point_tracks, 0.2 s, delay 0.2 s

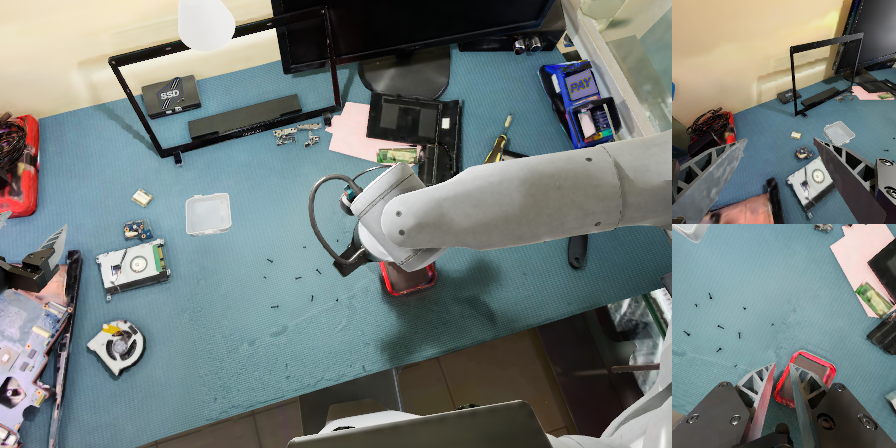R 50 32 768, -8 15 99, 76 -63 16, 16. L -406 4 674, 18 -60 78, 97 24 -4, 78. Camera 824, 0 -29 -96
0: (381.3, 234.9, 0.650)
1: (359.6, 252.6, 0.765)
2: (377.0, 237.8, 0.771)
10: (-31.8, 289.9, 0.581)
11: (69.7, 235.9, 0.672)
12: (0.5, 218.6, 0.676)

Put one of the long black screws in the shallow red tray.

0: (341.1, 242.7, 0.668)
1: (329.7, 266.0, 0.781)
2: (345.8, 251.1, 0.788)
